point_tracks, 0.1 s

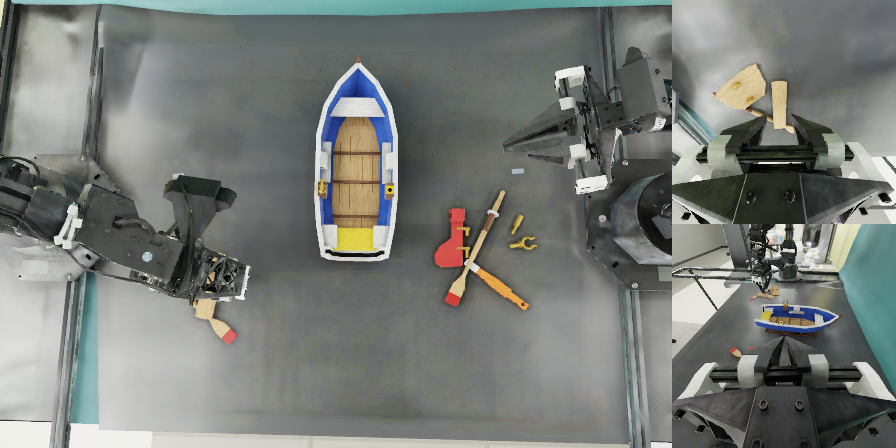R 228 -101 663, -92 17 34, -12 -98 17, 2. L -197 86 769, -2 23 97, 99 15 -2, 40. Camera 816, -3 -18 -98
0: (615.4, 123.8, 0.622)
1: (513.8, 154.4, 0.661)
2: (510.7, 137.8, 0.665)
10: (182.4, 270.7, 0.652)
11: (224.2, 284.7, 0.768)
12: (184.7, 278.5, 0.770)

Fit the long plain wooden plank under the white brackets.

0: (615.3, 123.9, 0.622)
1: (513.8, 154.6, 0.661)
2: (510.6, 137.7, 0.665)
10: (188.2, 273.5, 0.659)
11: (226.0, 285.5, 0.777)
12: (186.2, 278.9, 0.775)
